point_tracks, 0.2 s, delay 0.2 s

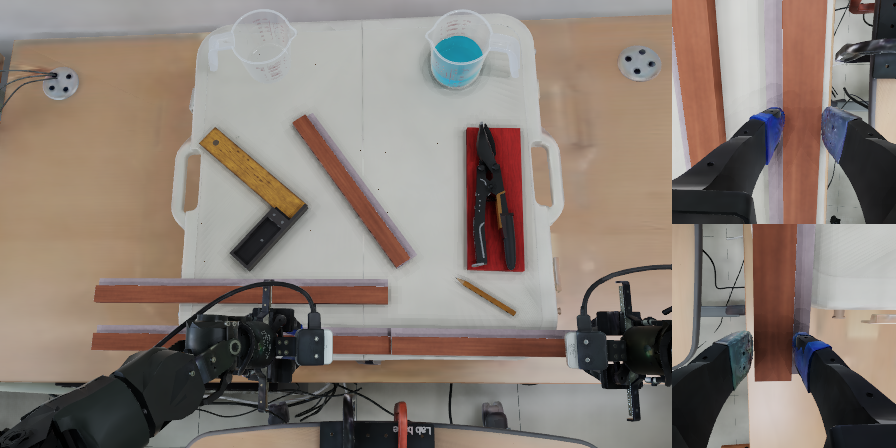R 329 167 833, -35 17 92, 0 -98 18, 24. L -53 168 863, 44 16 88, -2 99 -17, 25. Camera 887, -7 -27 -96
0: (654.1, 350.2, 0.723)
1: (581.7, 365.1, 0.829)
2: (579.4, 331.4, 0.837)
10: (249.0, 345.4, 0.757)
11: (297.5, 360.8, 0.859)
12: (298.5, 328.1, 0.866)

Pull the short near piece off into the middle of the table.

0: (674.8, 349.7, 0.706)
1: (597.5, 354.9, 0.815)
2: (596.7, 339.4, 0.819)
10: (247.2, 344.8, 0.757)
11: (295.3, 350.6, 0.862)
12: (295.6, 336.0, 0.865)
